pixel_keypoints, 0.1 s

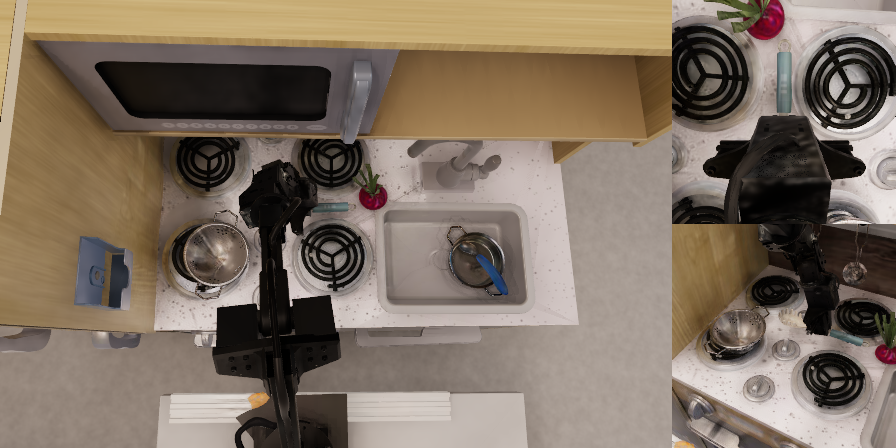R -53 -26 826, 19 19 96, 8 97 -21, 9. Camera 917, 7 -22 -97

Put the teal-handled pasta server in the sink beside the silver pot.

R448448492470468492470488494
